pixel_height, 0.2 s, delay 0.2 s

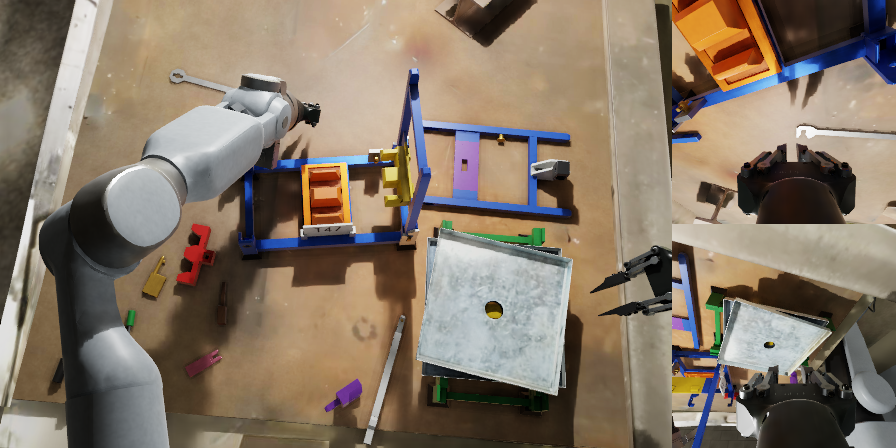R 394 932 197, -63 76 -16, 20 -5 -98, 33. L -47 1090 605, 25 83 49, -95 11 30, 15. Camera 1149, 0 95 32, 100 0 0

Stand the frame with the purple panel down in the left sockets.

R602301217500500500499 L308106052505499512499
